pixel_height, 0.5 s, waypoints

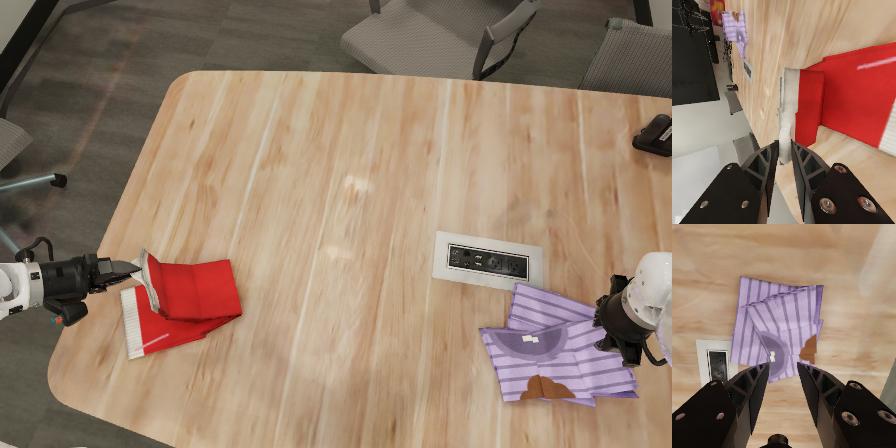R 453 864 238, 0 100 0, -13 0 -99, 34. L -389 890 367, 74 56 37, -54 82 -16, 12. Camera 1054, 0 89 46, 100 0 0

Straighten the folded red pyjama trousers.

R595333190500500500499 L119291100499502501488
